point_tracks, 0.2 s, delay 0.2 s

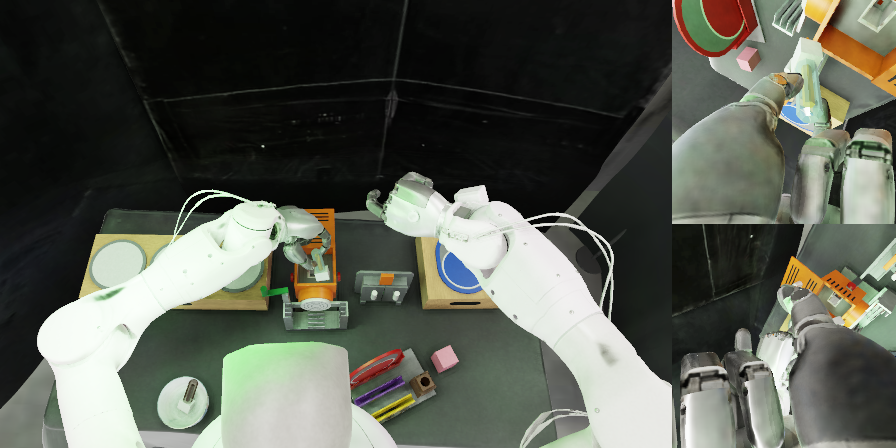R 107 -49 919, -14 -37 92, 87 39 29, 46, tips -52 -67 200, -49 -123 200, -26 -78 97, -6 -80 91, 13 -87 80. L -41 75 1069, 23 65 73, 42 -74 52, 20, tips -44 81 193, -43 109 193, -25 78 97, -4 81 92, 15 85 82. Camera 1220, 2 -48 -88
0: (409.9, 221.1, 0.809)
1: (377.7, 191.0, 0.909)
2: (406.6, 205.0, 0.928)
3: (-0.052, -0.067, 0.200)
4: (-0.049, -0.123, 0.200)
5: (-0.026, -0.078, 0.097)
6: (-0.006, -0.080, 0.091)
7: (0.013, -0.087, 0.080)
10: (302.4, 222.9, 0.981)
11: (321.5, 251.0, 1.079)
12: (313.4, 265.1, 1.058)
13: (-0.044, 0.081, 0.193)
14: (-0.043, 0.109, 0.193)
15: (-0.025, 0.078, 0.097)
16: (-0.004, 0.081, 0.092)
17: (0.015, 0.085, 0.082)

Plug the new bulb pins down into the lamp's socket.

0: (409.9, 221.1, 0.808)
1: (377.1, 190.7, 0.909)
2: (407.1, 205.2, 0.928)
3: (-0.052, -0.068, 0.200)
10: (308.5, 230.0, 0.987)
11: (316.5, 247.2, 1.099)
12: (312.6, 254.8, 1.092)
